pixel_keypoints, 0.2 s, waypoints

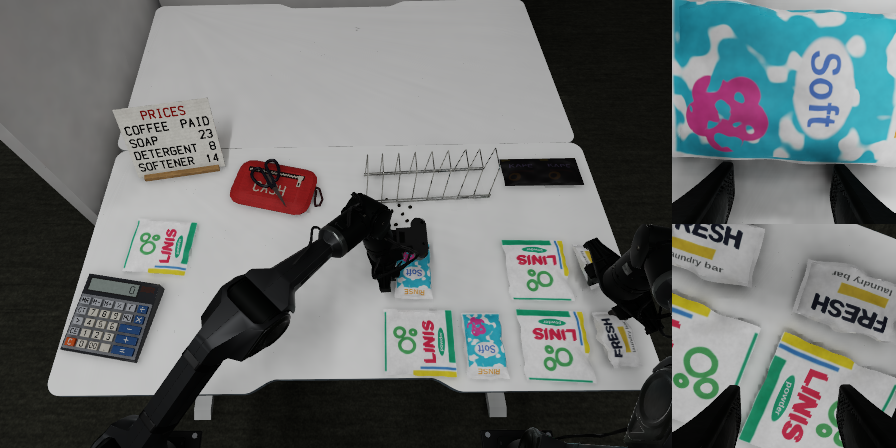R 477 125 739, 23 40 89, 33 82 -46, 51. L 117 89 908, 28 46 84, -2 88 -48, 52. Camera 861, -2 -48 -88

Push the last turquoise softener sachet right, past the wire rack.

R796575500755577501782635498 L558531509576588501574543502
